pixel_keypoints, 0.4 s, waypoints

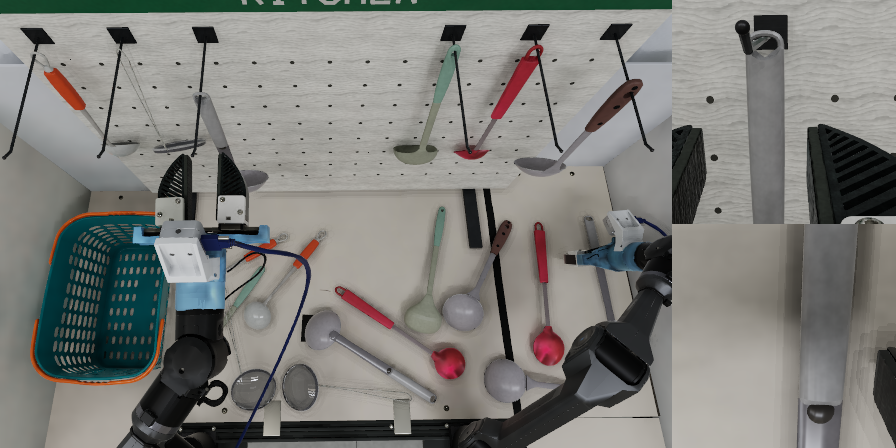R 604 76 1031, -2 6 100, 100 -8 2, 91. L -170 -77 566, -2 -99 15, 100 -1 3, 38. Camera 1021, 1 -32 -95

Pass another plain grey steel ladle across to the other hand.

R784551514726553511772547514 L367549500394411500346411500
